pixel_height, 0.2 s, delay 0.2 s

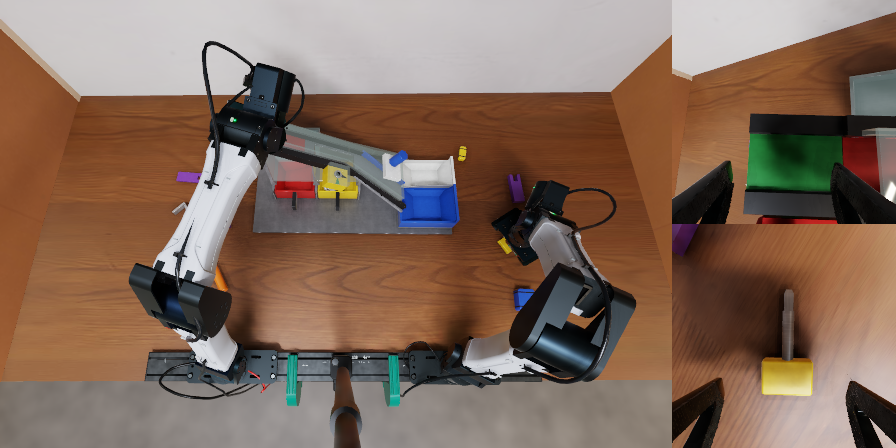R 435 842 245, 27 95 17, 50 1 -87, 75. L -184 606 423, -39 69 61, 87 50 0, 60. Camera 891, -1 95 32, 100 1 0

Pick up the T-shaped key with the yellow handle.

R510242028499500501499 L247123286500500500499
